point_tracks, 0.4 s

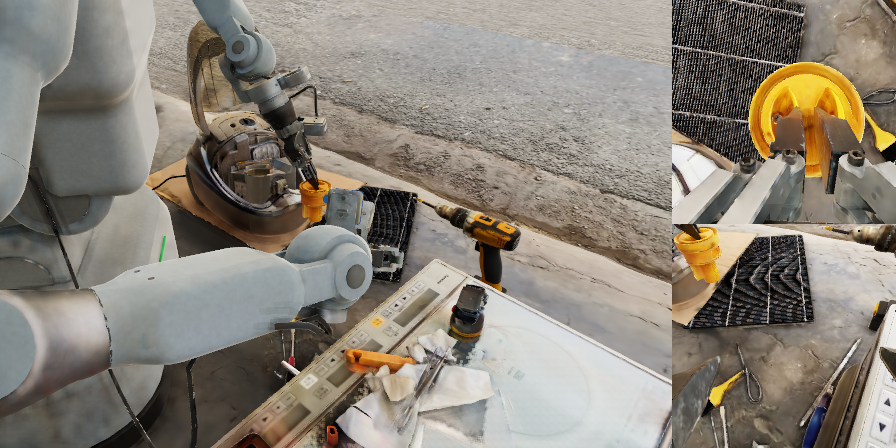R 41 44 894, 18 -1 98, 97 14 -17, 100. L -43 -84 1164, 42 82 39, -12 47 -87, 9. Camera 828, 1 -82 -58
0: (349.8, 255.1, 0.775)
1: (325.4, 244.8, 0.904)
2: (396.9, 255.9, 0.883)
10: (291.1, 135.9, 1.118)
11: (315.2, 188.0, 1.151)
12: (317.2, 182.5, 1.177)

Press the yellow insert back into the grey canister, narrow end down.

0: (349.7, 255.1, 0.776)
1: (325.1, 244.9, 0.904)
2: (397.0, 256.1, 0.883)
10: (272.4, 109.9, 1.125)
11: (299.0, 160.0, 1.168)
12: (298.7, 157.0, 1.186)
